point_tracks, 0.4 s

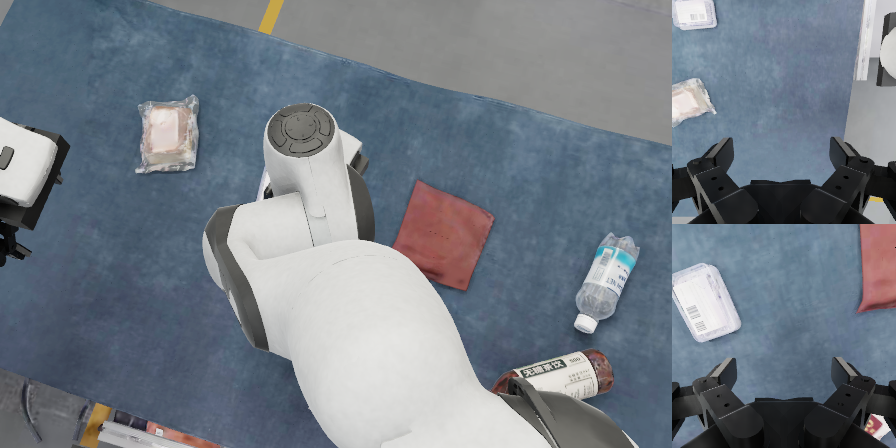R -34 8 964, 0 32 95, 87 47 -16, 85. L -345 -11 742, 0 32 95, -26 91 -31, 85. Camera 1019, 0 -33 -94
0: (309.6, 201.1, 0.850)
1: (283.2, 212.9, 0.972)
2: (343.5, 246.1, 0.955)
10: (-16.9, 172.7, 0.629)
11: (18.4, 256.6, 0.726)
12: (55.1, 173.8, 0.759)

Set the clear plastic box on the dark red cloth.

0: (283.5, 161.1, 0.885)
1: (257.9, 184.7, 1.004)
2: (321.8, 203.5, 0.993)
10: (-19.0, 173.0, 0.628)
11: (16.6, 257.3, 0.725)
12: (53.5, 174.4, 0.758)
